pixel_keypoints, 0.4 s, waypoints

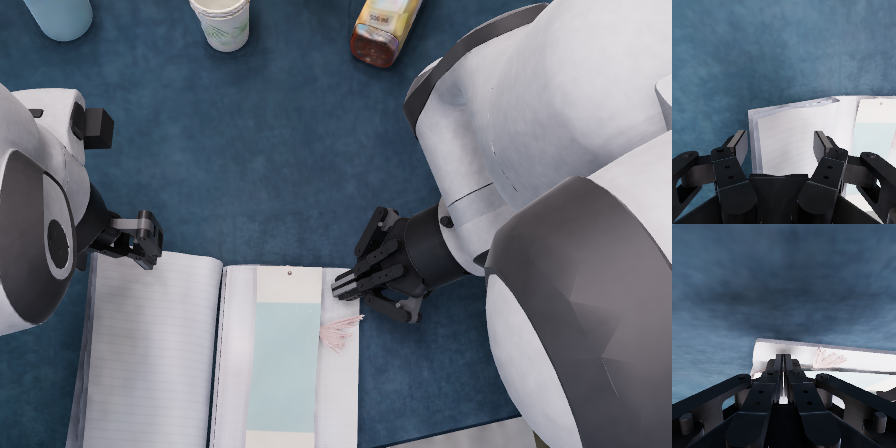R 15 66 886, -70 37 61, 18 92 -34, 2. L -216 32 806, 13 34 93, 99 -3 -12, 60. Camera 878, 0 -35 -94

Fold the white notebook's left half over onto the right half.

R600537505512585505516608507 L324467455371542473289534449
